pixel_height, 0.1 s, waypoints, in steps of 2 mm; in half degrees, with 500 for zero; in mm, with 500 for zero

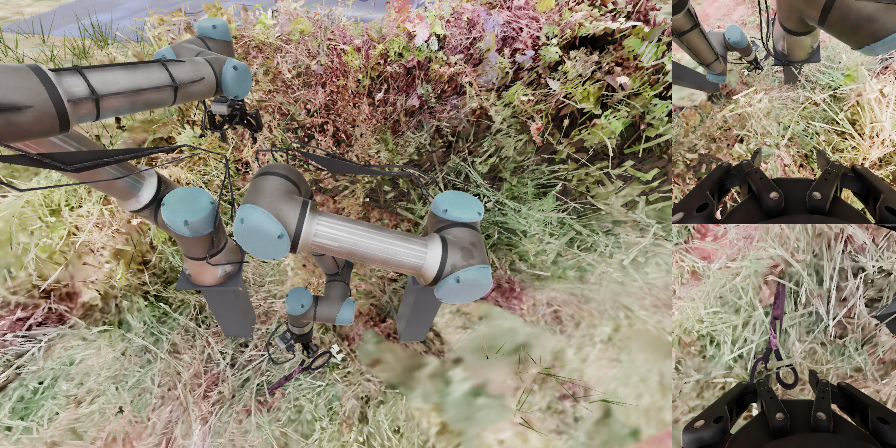R -95 1126 461, -1 100 -2, -69 1 72, 62. L -279 577 858, 0 100 0, -100 0 7, 87. Camera 1437, 1 74 68, 100 -1 0

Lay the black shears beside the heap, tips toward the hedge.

R303362145499510499501 L240142430500500500499
